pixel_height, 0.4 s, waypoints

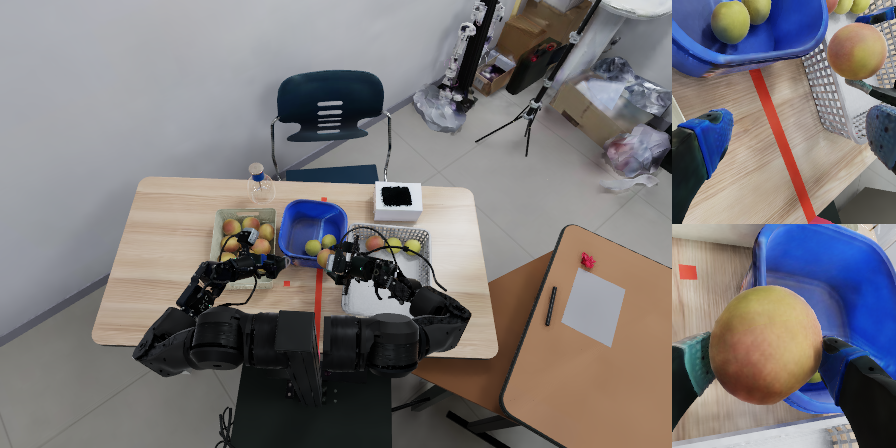R 1 1078 498, -73 52 44, 19 -46 87, 51. L -136 1037 475, 68 58 45, 73 -58 -36, 74. Camera 1231, 2 87 49, 100 -2 0

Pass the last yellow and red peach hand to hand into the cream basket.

R312262171503497509498 L310263174494514477494
